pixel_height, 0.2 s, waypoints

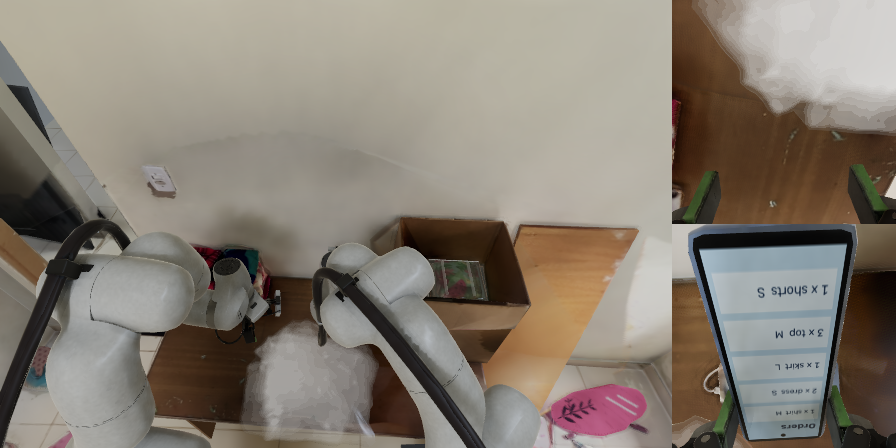R -23 1118 718, 2 93 36, 100 1 -8, 63. L -306 1079 539, 0 100 -1, 18 -1 -98, 90. Camera 1273, -2 73 68, 100 3 0

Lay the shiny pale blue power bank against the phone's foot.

R338287117512499498461 L253328195500500499501
